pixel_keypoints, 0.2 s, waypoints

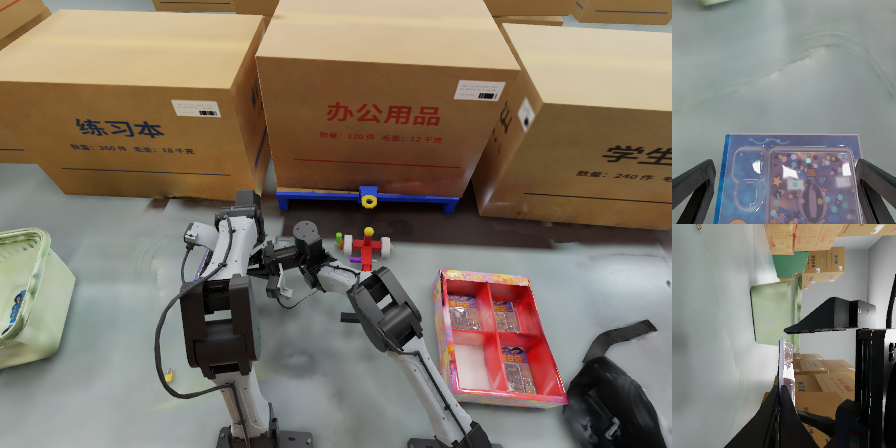R -233 114 833, -95 23 -19, 0 -63 -77, 2. L -309 96 825, -71 40 58, 7 -78 63, 97. Camera 863, 1 -62 -79

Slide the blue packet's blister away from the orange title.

R454550501407571497406567504 L409526469388525474374590463
